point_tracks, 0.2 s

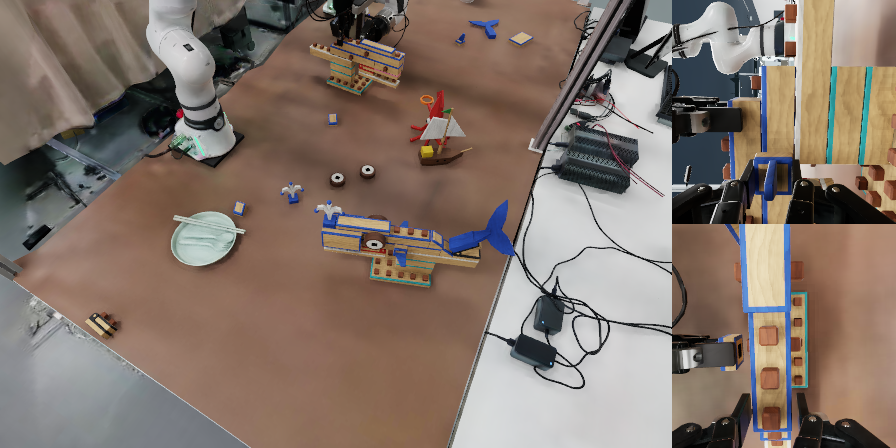R 27 -680 1359, 1 57 82, -52 70 -48, 42. L 88 -673 1406, -52 71 -47, 1 55 84, 31. Camera 901, -1 -57 -82
0: (343.5, 5.3, 1.261)
1: (347.6, 35.9, 1.374)
2: (339.0, 43.6, 1.344)
10: (373.8, 32.7, 1.462)
11: (358.7, 53.9, 1.427)
12: (359.3, 41.1, 1.384)

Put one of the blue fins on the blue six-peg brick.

0: (343.4, 5.3, 1.261)
1: (347.6, 35.8, 1.374)
2: (338.9, 43.7, 1.344)
10: (374.0, 34.8, 1.459)
11: (359.0, 52.1, 1.411)
12: (359.2, 47.0, 1.394)
